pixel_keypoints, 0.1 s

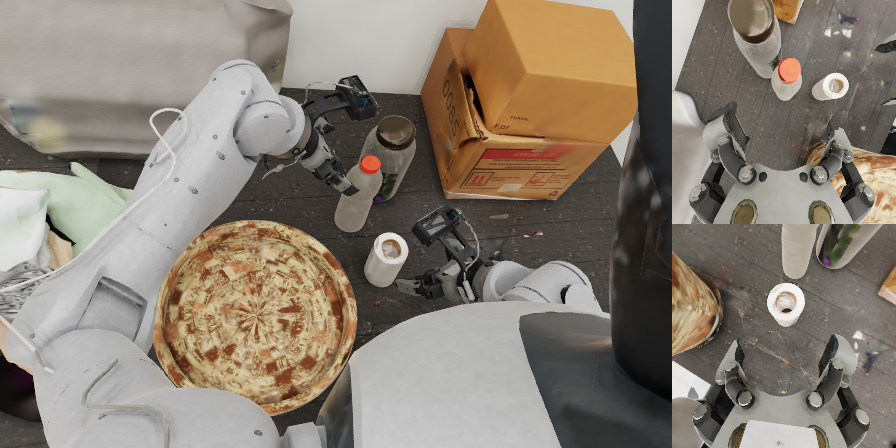R 147 75 824, -52 -11 85, 79 -45 42, 109. L 3 -101 805, 46 17 87, 46 80 -40, 109. Camera 855, 16 -52 -84

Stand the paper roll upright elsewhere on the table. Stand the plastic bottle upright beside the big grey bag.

R625582531547589526602534527 L475386533526459531494379527
